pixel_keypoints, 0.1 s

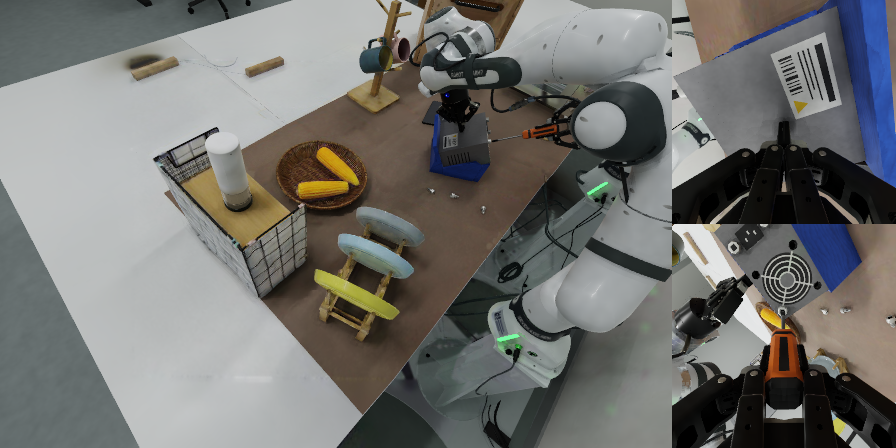R 573 -258 852, -88 11 47, 24 94 23, 25. L 403 -309 975, 45 59 67, -73 -19 66, 0. Camera 743, 8 -55 -83

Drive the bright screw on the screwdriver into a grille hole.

R757346500702357503703368497 L619312507625361501628360507
